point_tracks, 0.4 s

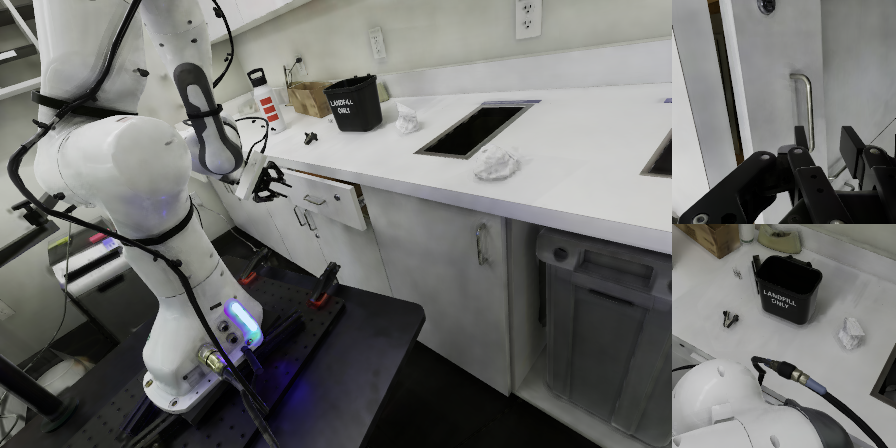R -162 -108 1047, 72 26 64, -41 91 10, 30. Camera 373, -30 -80 -52
0: (252.4, 177.2, 0.970)
1: (288.6, 183.1, 1.045)
2: (282.3, 197.5, 1.049)

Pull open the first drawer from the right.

0: (276.0, 191.5, 1.050)
1: (307.3, 193.2, 1.129)
2: (303.0, 207.3, 1.132)
